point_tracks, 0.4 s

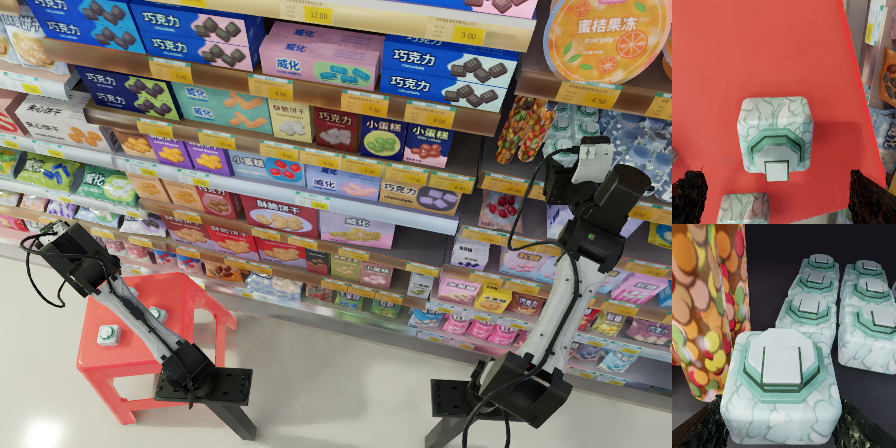R 435 -118 915, 1 -68 74, 100 -2 -4, 52. L -629 167 1334, 16 54 83, 31 -82 48, 71. Camera 1315, 0 -54 -84
0: (586.7, 202.5, 0.826)
1: (544.3, 162.6, 0.916)
2: (582.4, 161.7, 0.914)
10: (84.9, 263.7, 1.235)
11: (119.1, 269.8, 1.356)
12: (101.5, 298.7, 1.313)

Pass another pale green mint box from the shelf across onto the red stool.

0: (575.9, 233.1, 0.801)
1: (548.2, 185.2, 0.885)
2: (565.4, 184.8, 0.882)
10: (104.2, 258.0, 1.205)
11: (139.5, 267.1, 1.322)
12: (120.2, 296.0, 1.276)
